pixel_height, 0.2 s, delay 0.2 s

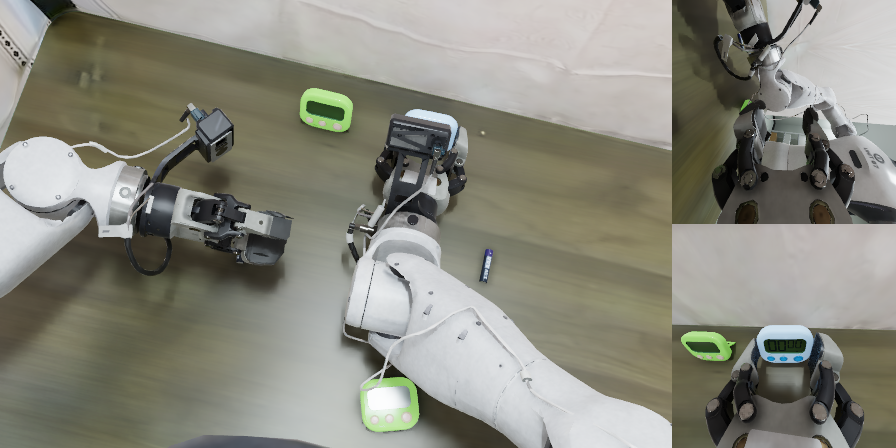R 117 975 408, 21 25 94, 98 0 -22, 71. L -61 869 243, 97 14 -17, 14 -99 -3, 49. Camera 1044, 0 96 28, 100 0 0

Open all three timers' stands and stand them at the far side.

R428135038499503500460 L279234174500500500499
